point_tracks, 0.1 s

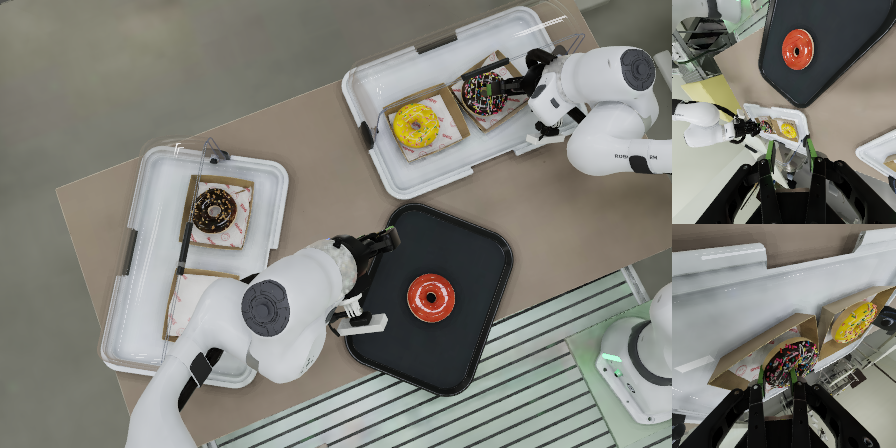R 339 -281 1341, -43 -9 90, -90 15 -42, 37. L 69 24 1083, 45 -23 86, -82 28 51, 52. Camera 1299, 0 -21 -98
0: (540.2, 83.2, 1.234)
1: (509.6, 88.2, 1.353)
2: (488.0, 90.0, 1.330)
10: (345.5, 258.3, 0.980)
11: (359.1, 243.9, 1.101)
12: (395.7, 232.5, 1.065)

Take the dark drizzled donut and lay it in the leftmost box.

0: (546.5, 85.1, 1.210)
1: (507.8, 90.6, 1.322)
2: (500.0, 91.3, 1.313)
10: (345.4, 258.6, 0.980)
11: (359.3, 244.0, 1.101)
12: (395.5, 232.8, 1.065)
